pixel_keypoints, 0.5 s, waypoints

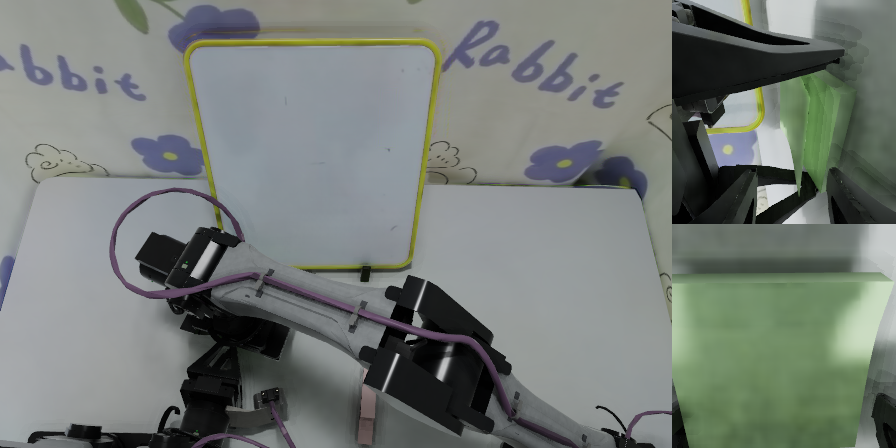R -134 165 701, -2 54 84, 95 26 -14, 90. L -151 178 674, 14 -70 70, -9 69 72, 36. Camera 728, 0 -38 -92

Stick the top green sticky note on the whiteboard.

R395617487372647489440681493 L367814500397700497394672501
